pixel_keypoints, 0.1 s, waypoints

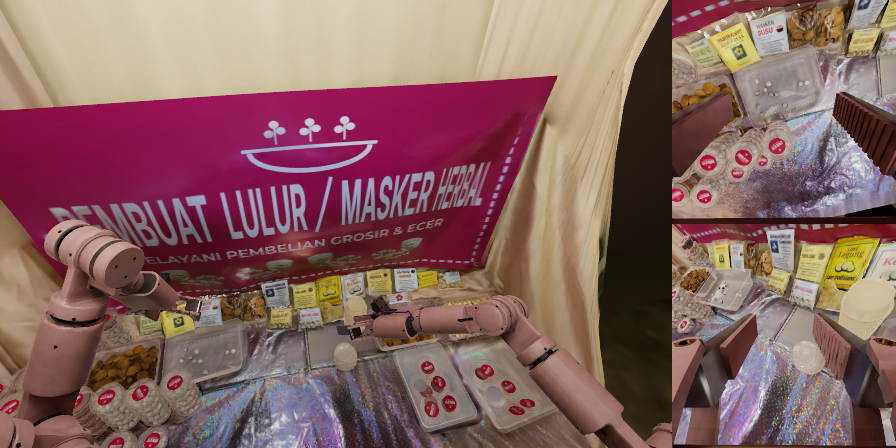R 33 236 747, -66 26 70, 69 -16 71, 50. L -341 202 693, 1 54 84, 100 0 -1, 81. Base. Camera 833, 0 -77 -63

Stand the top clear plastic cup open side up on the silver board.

R548652517500672517525647527 L318611500367639501321638500 B500500500
